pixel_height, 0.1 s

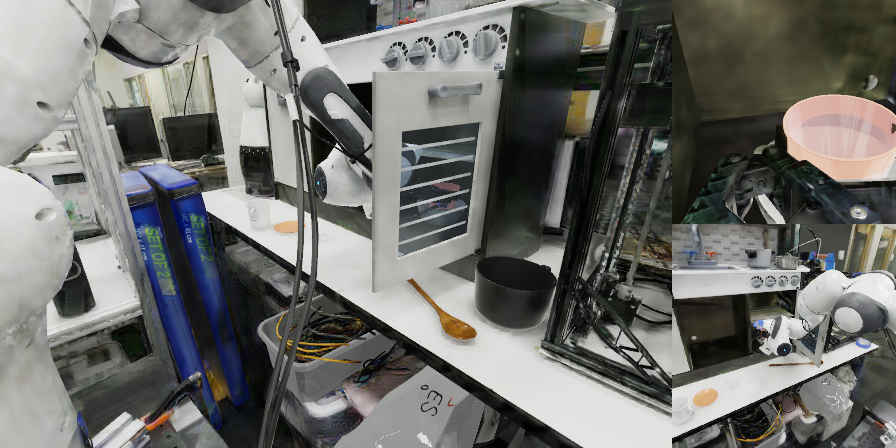R 264 227 803, 88 20 44, 45 -1 -89, 73. Camera 384, -1 35 94, 100 3 0

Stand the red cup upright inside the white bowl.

R444193156499499501460
